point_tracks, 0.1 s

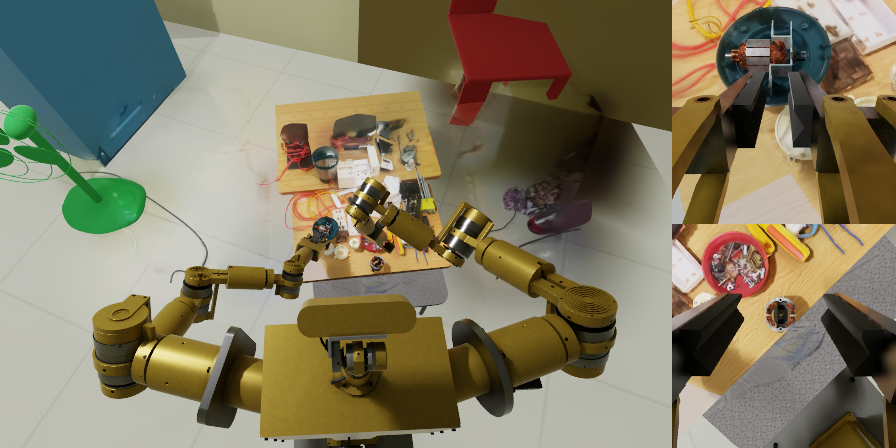R 150 67 1336, 26 25 93, 77 52 -35, 57. L -54 51 1518, 19 -20 96, 94 31 -12, 16. Camera 1404, -2 -50 -87
0: (373.7, 235.8, 1.224)
1: (370.6, 237.5, 1.350)
2: (388.8, 249.6, 1.322)
10: (314.7, 244.9, 1.402)
11: (326.6, 238.5, 1.515)
12: (317.9, 235.6, 1.520)

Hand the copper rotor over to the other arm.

0: (373.7, 236.3, 1.227)
1: (370.5, 238.1, 1.352)
2: (388.7, 250.1, 1.325)
10: (313.9, 243.3, 1.404)
11: (326.3, 237.9, 1.517)
12: (317.7, 235.1, 1.522)
